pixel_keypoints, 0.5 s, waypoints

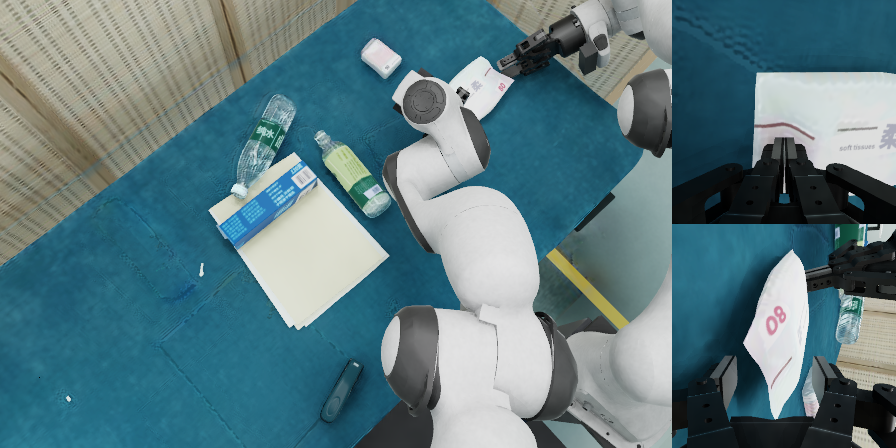R 366 -333 1149, -86 42 30, -39 -14 -91, 50. L 241 -223 1134, 32 -11 94, 56 -78 -28, 1. Camera 1040, 0 -30 -95

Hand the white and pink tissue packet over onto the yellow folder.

R705233491651280476650273508 L604337501614340502610348500
